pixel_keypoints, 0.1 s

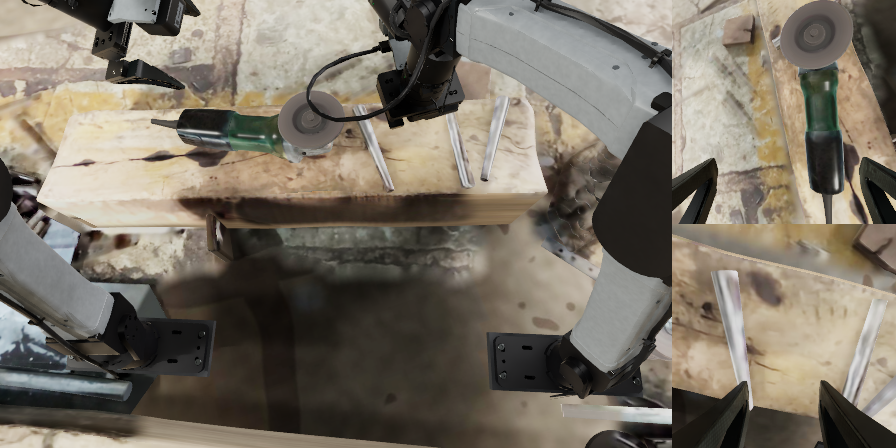R 110 -163 621, -1 18 98, 96 -27 5, 50. L -201 -232 534, 62 15 77, -18 98 -5, 98. Camera 787, -2 -28 -96

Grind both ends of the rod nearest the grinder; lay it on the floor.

R588279507550352504590336505 L251158507341306497360178505
